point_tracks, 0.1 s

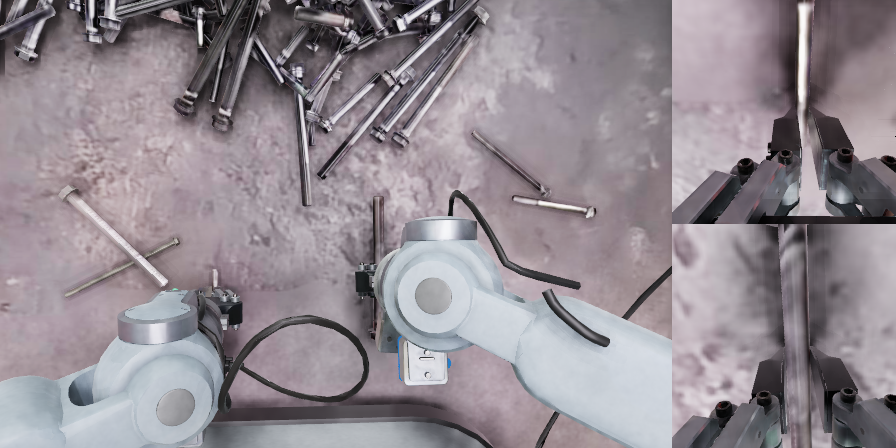R 60 72 698, -9 5 99, -100 1 -9, 16. L -164 90 680, -9 -12 99, -100 1 -9, 8. Camera 702, 9 3 -100
0: (397.8, 281.1, 0.578)
1: (392.2, 275.5, 0.699)
2: (366.4, 275.9, 0.696)
10: (198.7, 317.2, 0.562)
11: (204.1, 290.6, 0.679)
12: (225.0, 290.2, 0.682)

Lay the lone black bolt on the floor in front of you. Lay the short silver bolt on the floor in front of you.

0: (398.0, 281.2, 0.576)
1: (396.5, 275.5, 0.698)
2: (362.4, 276.0, 0.694)
10: (198.9, 315.5, 0.562)
11: (207.2, 289.1, 0.680)
12: (222.3, 288.8, 0.681)
